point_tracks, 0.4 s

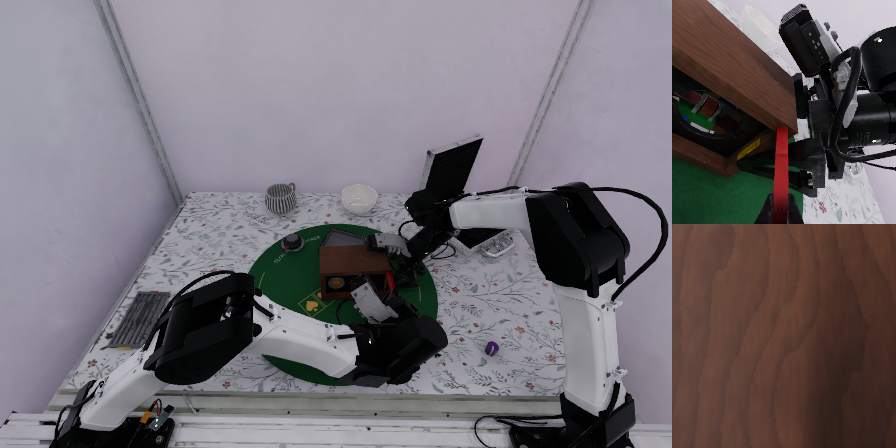R 128 125 797, -60 63 49, -6 -65 76, 86. L 124 152 681, 15 -49 86, 70 -56 -44, 7. Camera 655, 0 -76 -65
0: (421.9, 245.2, 0.738)
1: (390.8, 290.5, 0.756)
2: (383.3, 258.3, 0.837)
10: (394.0, 338.8, 0.578)
11: (398.4, 291.4, 0.675)
12: (388.5, 297.3, 0.687)

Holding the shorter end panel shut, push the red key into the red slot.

0: (422.3, 245.6, 0.736)
1: (391.6, 289.3, 0.762)
2: (385.3, 260.3, 0.834)
10: (392.9, 333.1, 0.586)
11: (396.2, 288.0, 0.685)
12: (389.0, 292.3, 0.694)
